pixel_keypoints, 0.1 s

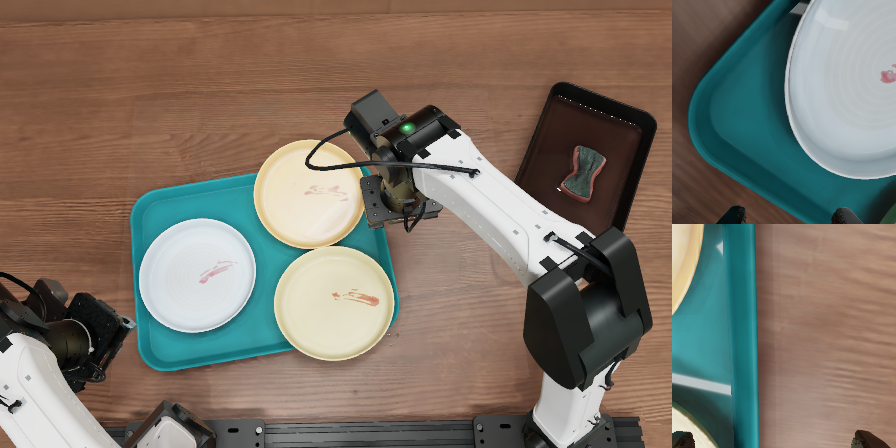R 88 -17 850, 2 28 96, 98 -17 4, 50. L -286 145 757, 21 6 98, 51 -86 -6, 29. Camera 900, -1 -33 -94

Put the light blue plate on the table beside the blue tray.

R563446506534492505576482505 L225678507294636506278678506
